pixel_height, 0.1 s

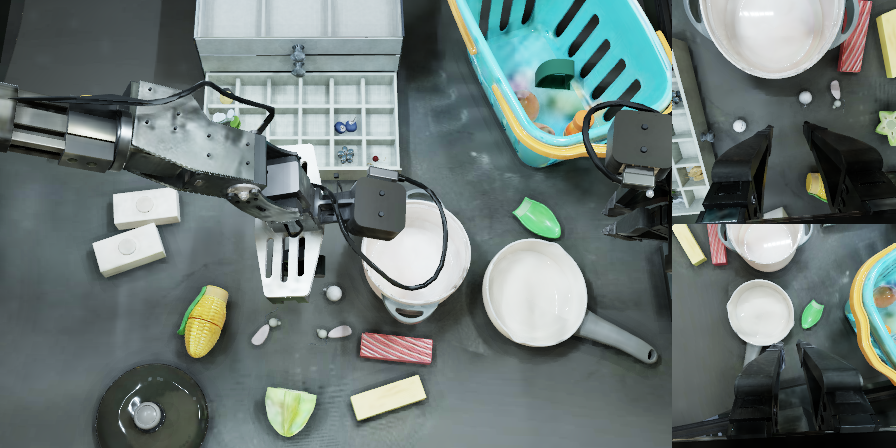R 271 704 278, -45 89 7, 16 0 99, 11. L -19 788 273, 25 97 -1, -2 -1 -100, 29. Camera 850, 1 93 36, 100 -1 0

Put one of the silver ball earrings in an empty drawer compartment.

R614221146500500500499 L332282051501501500500
